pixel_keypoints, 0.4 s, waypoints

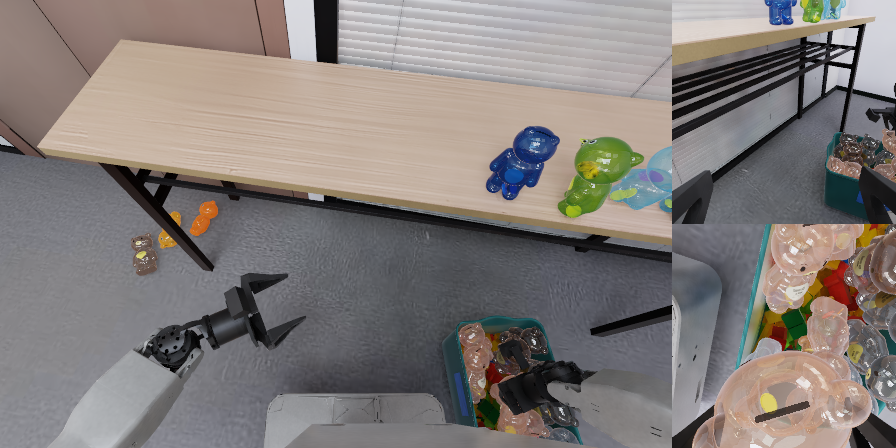R 439 407 809, 0 50 87, 94 -29 17, 74. L -85 140 629, 90 -34 28, 43 79 -43, 89. Base. Camera 1321, 0 -48 -88

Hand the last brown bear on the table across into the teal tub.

R687750621652762609679748602 L393650500467651498444572502
